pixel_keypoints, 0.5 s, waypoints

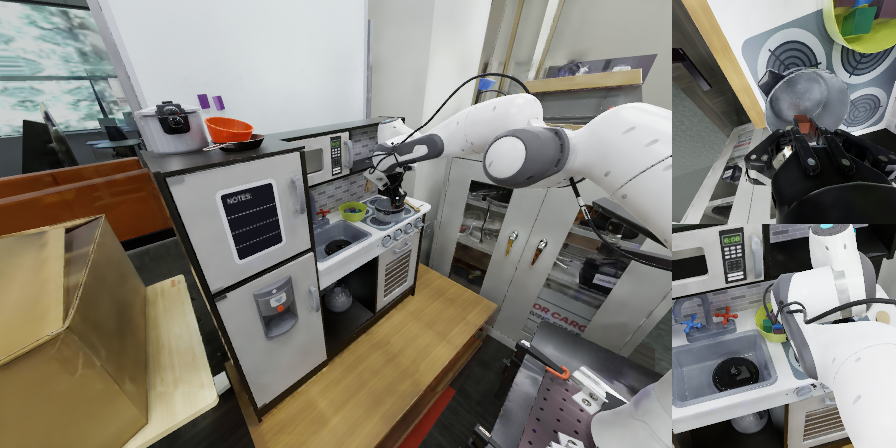R 250 -81 1015, 20 78 59, -37 -50 78, 25. Camera 479, -5 -88 -48

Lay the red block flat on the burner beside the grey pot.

R565407469568449485564446464
